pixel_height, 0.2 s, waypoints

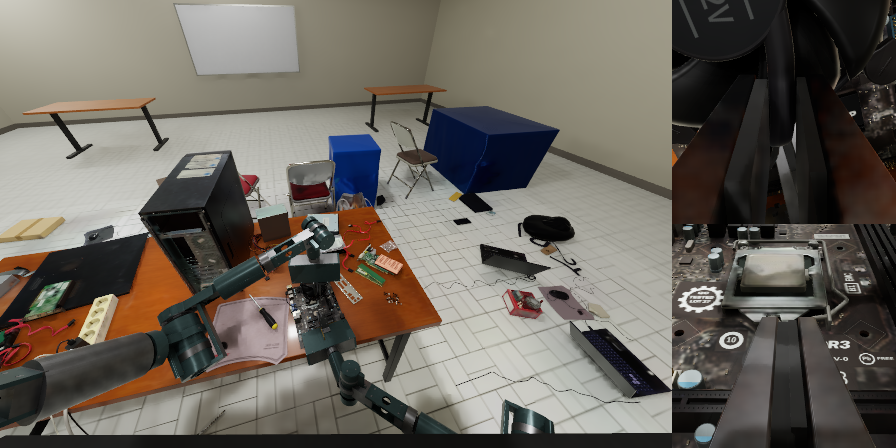R -63 759 421, -32 33 89, 94 1 34, 0. L -66 663 461, 1 100 -1, 100 -1 5, 6. Base. Camera 790, 0 63 78, 100 1 0

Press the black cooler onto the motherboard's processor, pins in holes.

R320317029498501500500 L316291119501500501494 B500500500
